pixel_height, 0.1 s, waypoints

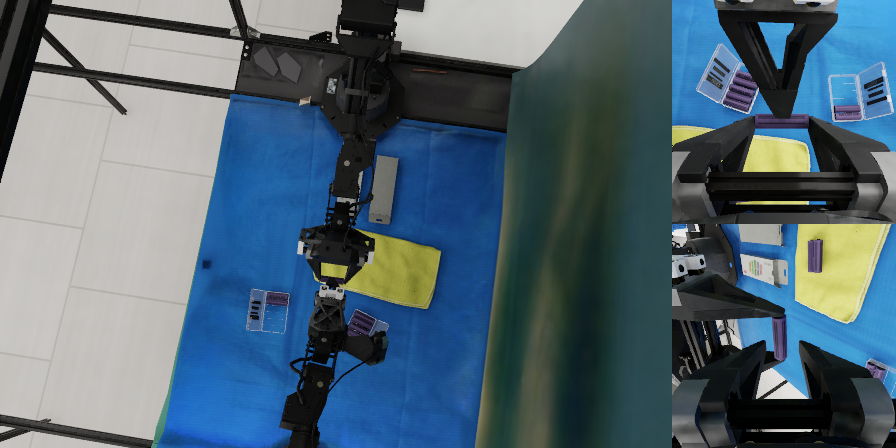R -11 1117 70, 11 66 74, -10 75 -65, 30. L -10 1125 100, -12 68 -73, -99 -2 14, 48. Camera 1302, 0 98 18, 100 0 0

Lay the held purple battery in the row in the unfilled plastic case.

R332287190502499499499 L332279192495501500494
